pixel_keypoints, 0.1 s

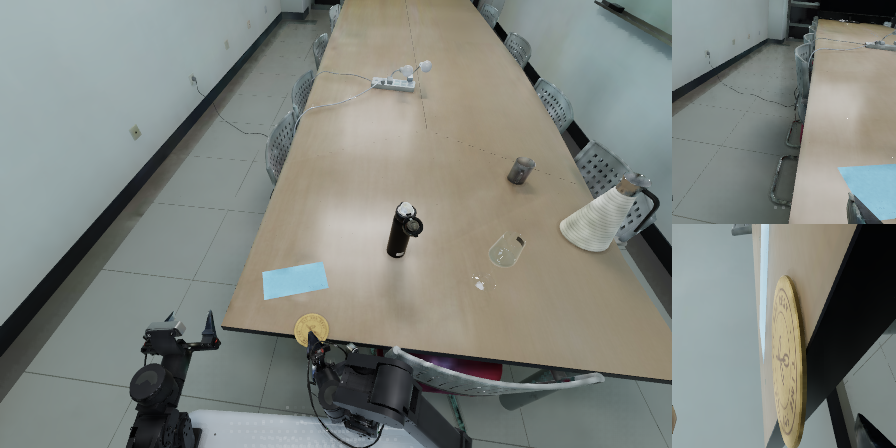R -64 334 829, -40 -56 73, 7 78 63, 86. L -354 225 732, -4 -73 68, 100 -5 1, 87. Camera 860, 1 -66 -75

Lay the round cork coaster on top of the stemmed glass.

R494741500475665503479693497 L340714500
